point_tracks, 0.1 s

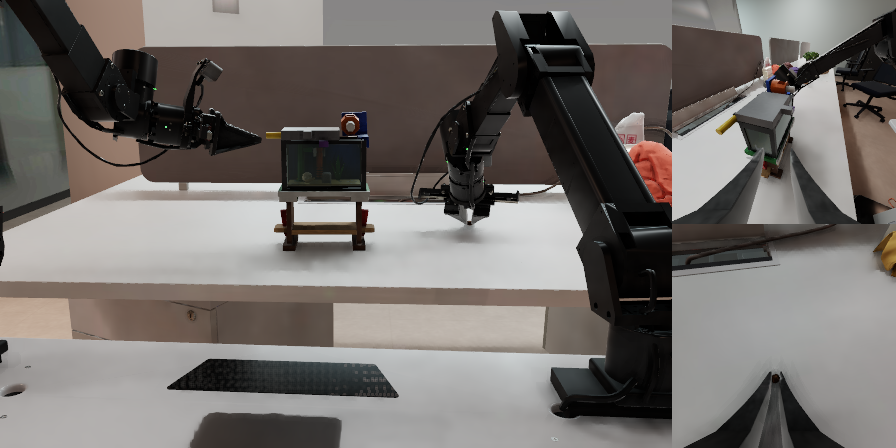R 248 -10 1119, 23 52 82, 95 8 -31, 8. L -129 -129 901, 93 10 34, 31 24 -92, 29. Camera 264, 0 -97 -23
0: (466.4, 181.4, 1.020)
1: (461.8, 218.2, 1.123)
2: (477.2, 219.3, 1.114)
10: (167.4, 125.2, 0.860)
11: (252.9, 139.5, 0.878)
12: (247.1, 135.9, 0.924)

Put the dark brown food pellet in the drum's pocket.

0: (466.5, 181.7, 1.019)
1: (464.6, 219.1, 1.120)
2: (475.5, 219.8, 1.114)
10: (167.4, 125.1, 0.860)
11: (253.0, 139.5, 0.878)
12: (247.1, 135.8, 0.924)
